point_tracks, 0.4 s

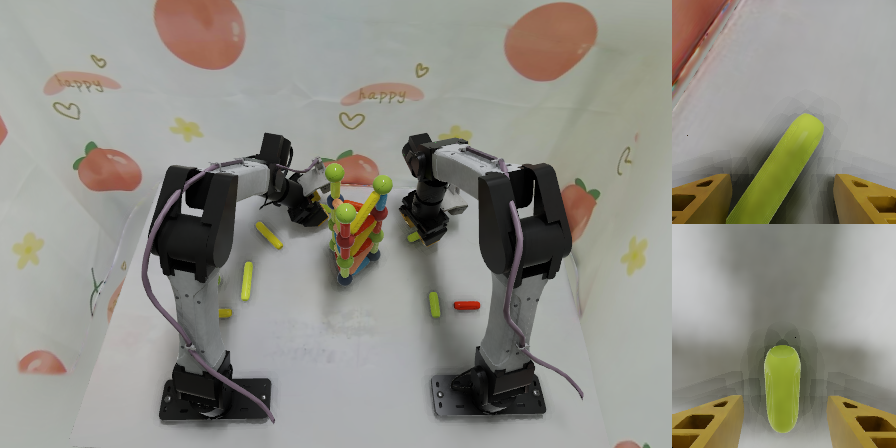R 189 15 929, 2 56 83, 48 72 -50, 43. L -39 -42 972, 61 23 76, 36 77 -53, 50. Camera 829, -1 -52 -85
0: (428.4, 198.2, 0.829)
1: (411.6, 220.7, 0.944)
2: (427.6, 240.9, 0.913)
10: (283.9, 191.5, 0.882)
11: (324.9, 217.5, 0.954)
12: (314.9, 195.4, 0.991)

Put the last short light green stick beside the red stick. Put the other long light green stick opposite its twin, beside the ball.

0: (427.6, 203.3, 0.841)
1: (411.4, 224.2, 0.957)
2: (427.1, 244.8, 0.925)
10: (284.1, 193.6, 0.891)
11: (324.5, 218.0, 0.966)
12: (313.7, 195.6, 1.002)
